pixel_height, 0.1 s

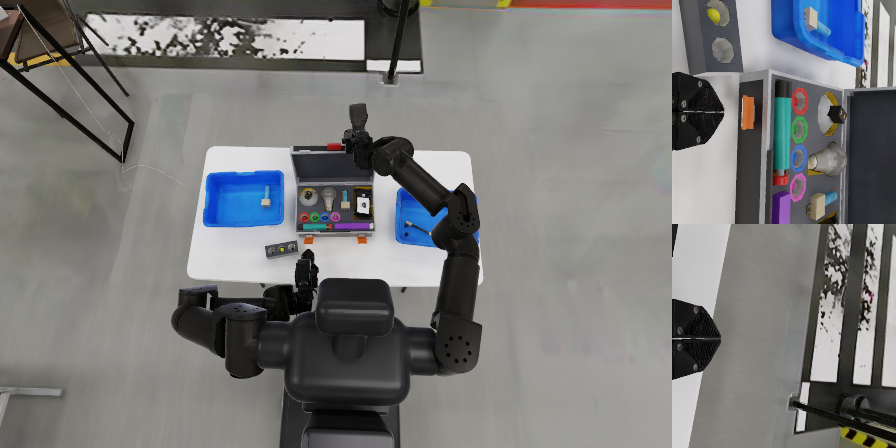R 47 1030 681, -11 69 72, 99 0 16, 0. L -111 1264 301, -1 57 82, 100 0 2, 0. Camera 1330, 0 95 32, 100 0 0

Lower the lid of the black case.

R350134290 L309253066500500500500
